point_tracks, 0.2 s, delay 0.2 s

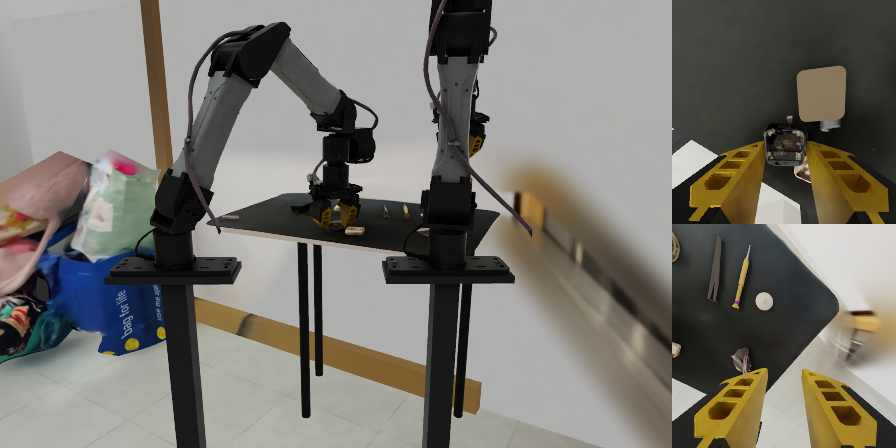R 277 -156 1128, 7 88 48, 96 -18 19, 34. L -2 2 1111, -1 97 25, 91 -9 39, 38. Camera 312, 0 -96 -27
0: (462.1, 101.4, 1.071)
1: (448.4, 156.3, 1.123)
2: (470.3, 152.6, 1.133)
10: (335.7, 170.8, 1.081)
11: (347.1, 223.6, 1.123)
12: (322.9, 226.0, 1.100)

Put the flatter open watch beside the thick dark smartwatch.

0: (462.1, 101.5, 1.071)
1: (448.3, 156.3, 1.123)
2: (470.4, 152.6, 1.134)
10: (333.9, 158.6, 1.071)
11: (346.1, 211.4, 1.114)
12: (324.2, 214.4, 1.094)
